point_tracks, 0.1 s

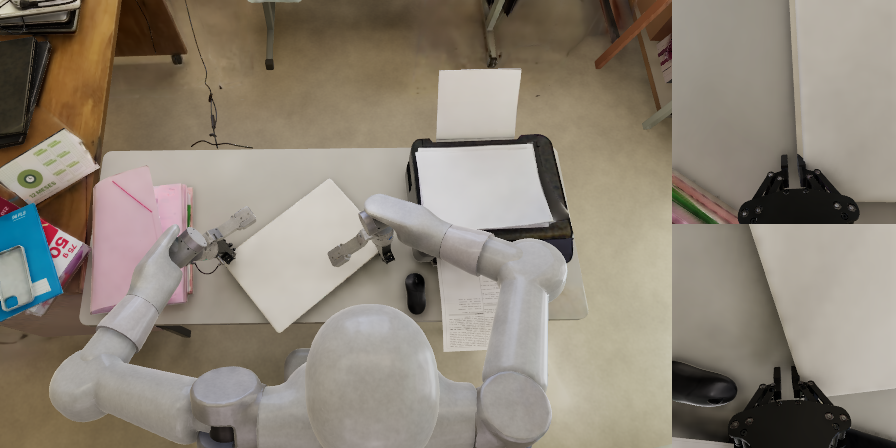R 129 84 1348, 11 40 91, -43 -81 41, 13. L -291 68 1361, 20 4 98, 63 76 -16, 11. Camera 1328, -1 -34 -94
0: (382.2, 238.5, 1.239)
1: (386.0, 259.8, 1.341)
2: (380.4, 249.9, 1.355)
10: (211.0, 248.8, 1.243)
11: (233.9, 252.9, 1.358)
12: (227.1, 244.2, 1.363)

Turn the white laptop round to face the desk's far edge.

0: (377.5, 224.3, 1.245)
1: (384.7, 242.0, 1.353)
2: (377.0, 232.3, 1.364)
10: (218.4, 273.6, 1.226)
11: (241.6, 274.4, 1.341)
12: (232.4, 266.0, 1.347)
